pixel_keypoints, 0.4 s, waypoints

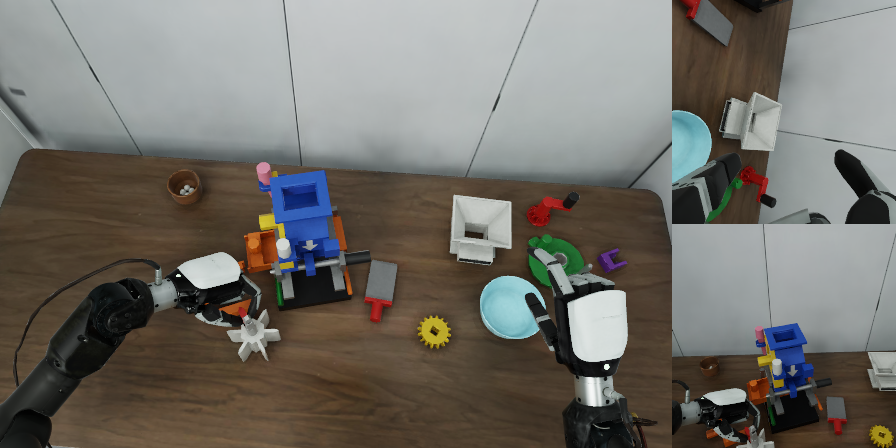R 283 80 801, -32 -45 83, -11 -86 -51, 72, tips -14 110 183, -9 202 178, -16 123 108, -30 128 112, -51 130 118. L -161 167 969, 34 80 49, 86 -48 17, 10, tips 43 147 165, 42 173 161, 39 129 100, 54 131 101, 76 130 103. Camera 1005, 0 -44 -90

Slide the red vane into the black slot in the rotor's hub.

R748656500689620501694541498t500500500i500499500m500500500 L380563501420630501398650498t501497501i501505501
